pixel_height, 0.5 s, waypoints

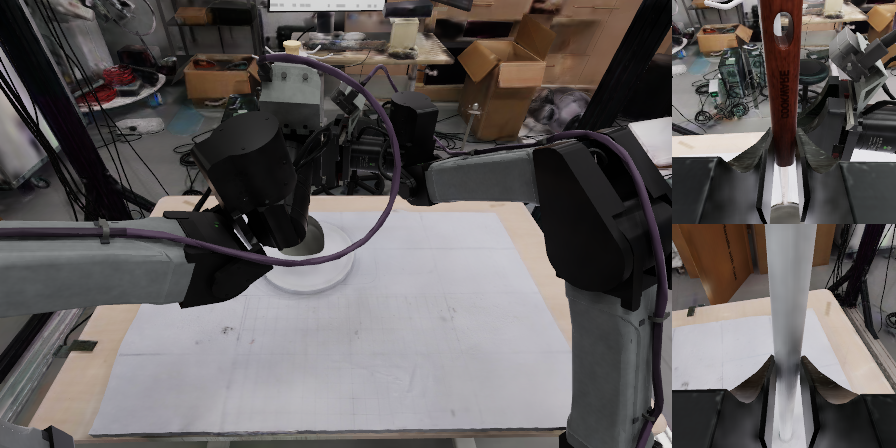R -55 335 523, -98 0 20, 20 2 98, 19. L -50 237 436, 3 -14 99, 100 4 -2, 16. Camera 570, 1 67 74, 100 -1 0

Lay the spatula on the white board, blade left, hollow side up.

R302164235500500500489 L301162314477520522484
